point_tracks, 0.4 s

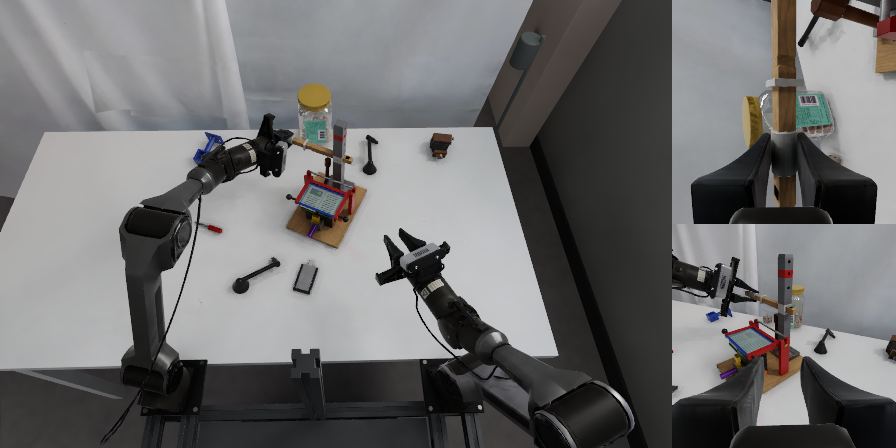R 124 30 855, -44 -69 58, 89 -38 24, 29. L -126 -218 1047, 59 -42 69, -17 77 62, 20. Camera 951, 1 -50 -87
0: (427.9, 281.9, 0.786)
1: (385.0, 242.6, 0.849)
2: (404.9, 233.6, 0.861)
10: (252.7, 153.1, 0.965)
11: (286.2, 145.9, 1.060)
12: (287.7, 132.0, 1.035)

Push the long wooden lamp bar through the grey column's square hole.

0: (427.8, 282.0, 0.786)
1: (384.8, 242.7, 0.849)
2: (405.0, 233.6, 0.861)
10: (258.4, 155.1, 0.963)
11: (292.3, 144.5, 1.051)
12: (293.1, 137.5, 1.038)
